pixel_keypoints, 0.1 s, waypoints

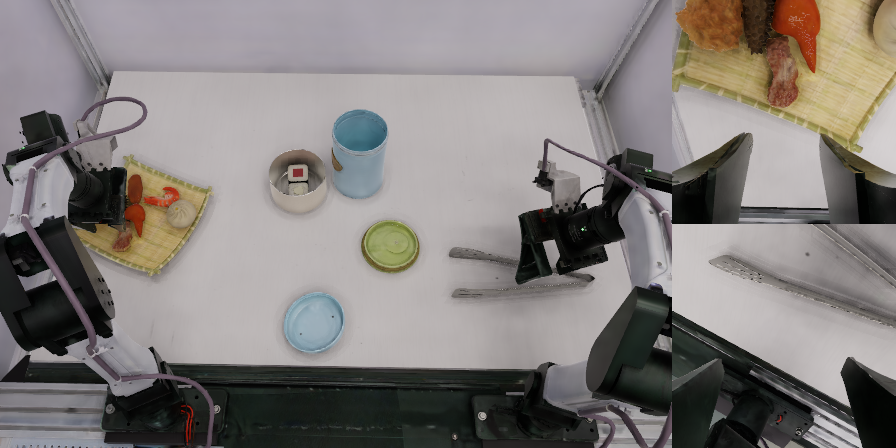R 340 75 896, -39 29 87, 89 -14 44, 87. L -411 -7 976, 0 15 99, 100 0 0, 48. Camera 945, 0 -50 -87

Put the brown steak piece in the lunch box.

R763540500 L240475500289491501256490501
